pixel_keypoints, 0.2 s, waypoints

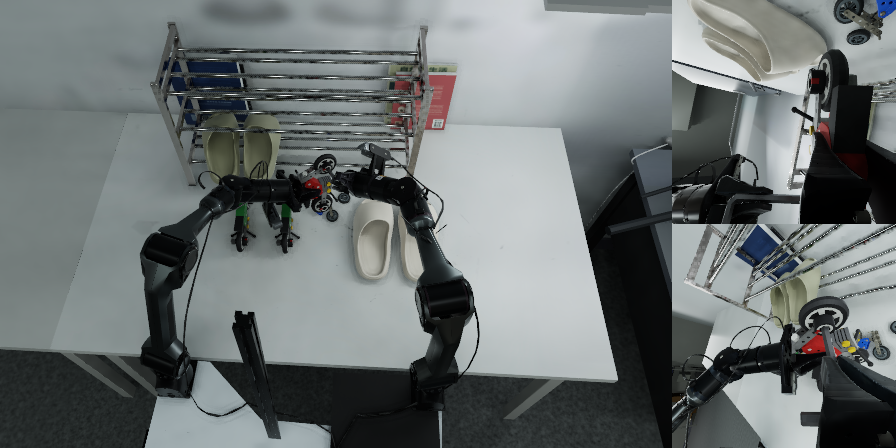R 6 -105 1318, -67 -18 72, 69 22 69, 8. L -58 -87 1414, 88 -5 47, -37 -69 62, 23. Camera 1351, -1 -51 -86

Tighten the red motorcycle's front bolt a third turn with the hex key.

R541463486502450490508453485 L434451500477445495479454505
